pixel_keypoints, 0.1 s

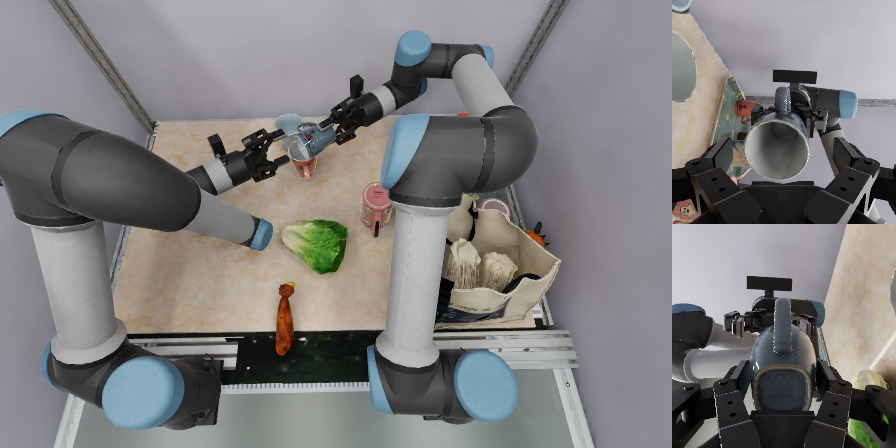R -28 -226 868, -83 53 -17, 5 38 92, 55. L -125 -190 845, 84 -46 30, 5 -48 -87, 85. Camera 909, -1 -44 -90

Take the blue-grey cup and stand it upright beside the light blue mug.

R526335498485355513485370470 L405421500447365482453408495
